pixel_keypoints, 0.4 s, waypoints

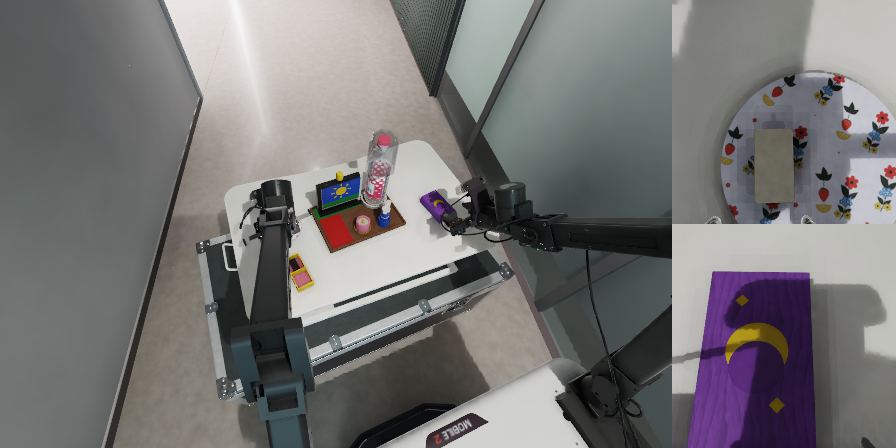R 329 -34 818, -38 -19 91, 87 -40 28, 74. L -157 13 777, -26 6 96, 89 -39 26, 29. Camera 709, 0 -56 -83

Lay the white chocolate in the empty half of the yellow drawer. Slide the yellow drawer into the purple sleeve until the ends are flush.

R636488568593486561615469557 L445505568451502559432514558
